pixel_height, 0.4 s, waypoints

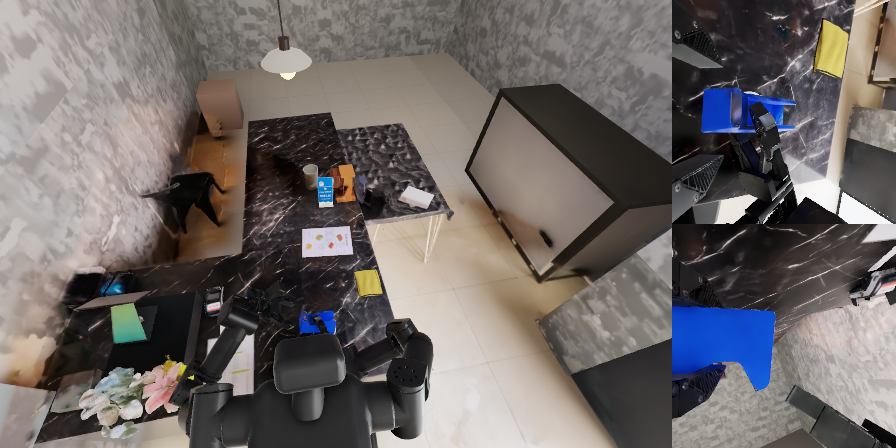R -112 1274 473, -52 10 85, 22 -94 25, 55. L -181 1182 465, 64 76 5, 24 -14 -96, 89. Camera 1397, -1 78 63, 100 1 0

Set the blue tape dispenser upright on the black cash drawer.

R313320132502500501460 L296315217501500500499
